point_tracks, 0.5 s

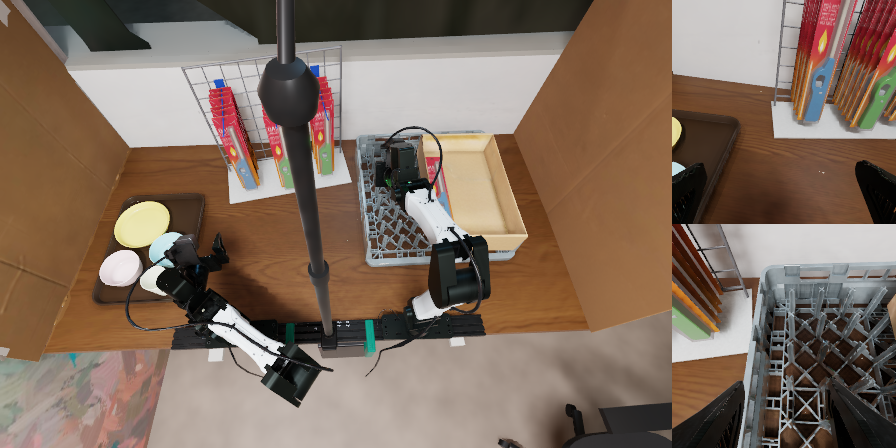R 151 -171 967, -12 -41 91, 99 -6 10, 49. L -365 43 872, -10 -79 60, 99 -16 -6, 91. Camera 976, -1 -49 -87
0: (396.9, 178.7, 0.859)
1: (374.4, 168.3, 0.964)
2: (396.6, 167.4, 0.971)
10: (195.8, 278.7, 0.800)
11: (222.7, 236.4, 0.869)
12: (183.9, 242.8, 0.875)

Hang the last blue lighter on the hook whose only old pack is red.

0: (418.9, 169.9, 0.842)
1: (393.5, 170.6, 0.957)
2: (416.2, 169.3, 0.963)
10: (195.6, 278.7, 0.800)
11: (222.7, 236.4, 0.869)
12: (183.9, 242.8, 0.876)
